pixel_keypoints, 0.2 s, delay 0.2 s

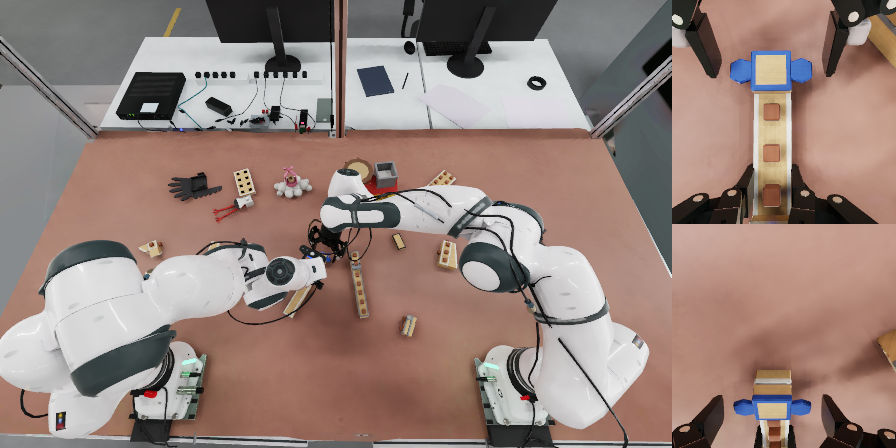R -46 118 1075, -24 77 59, 87 44 -22, 83. L -91 196 1054, 14 22 96, 86 45 -23, 32. Camera 1046, -1 -44 -90

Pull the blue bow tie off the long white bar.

R495511500481542495495553503 L467578501477583504472579497
